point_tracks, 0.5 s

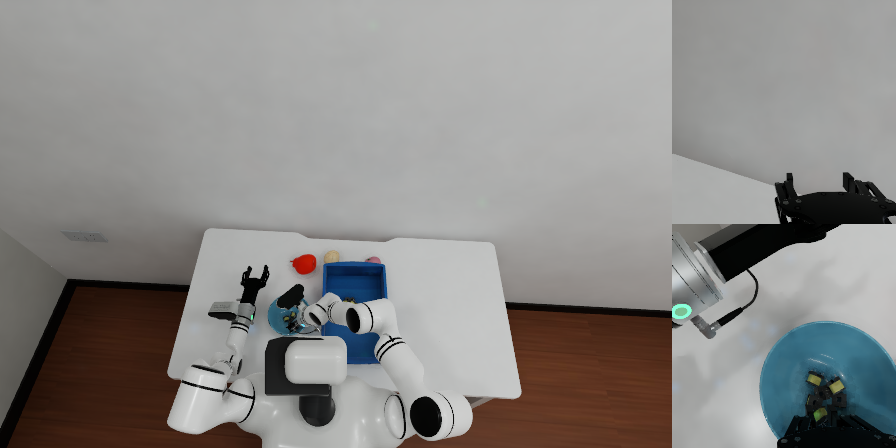R -147 347 1388, -35 34 88, 69 -54 48, 20. L -275 160 1391, 15 -80 58, 93 -9 -36, 62. Camera 1417, 1 -54 -84
0: (303.3, 318.9, 1.283)
1: (289.7, 327.1, 1.378)
2: (298.1, 319.6, 1.397)
10: (248.0, 300.7, 1.322)
11: (267.6, 268.9, 1.377)
12: (247.6, 270.1, 1.406)

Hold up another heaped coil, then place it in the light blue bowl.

0: (307.8, 315.2, 1.256)
1: (292.8, 324.7, 1.349)
2: (302.9, 315.8, 1.372)
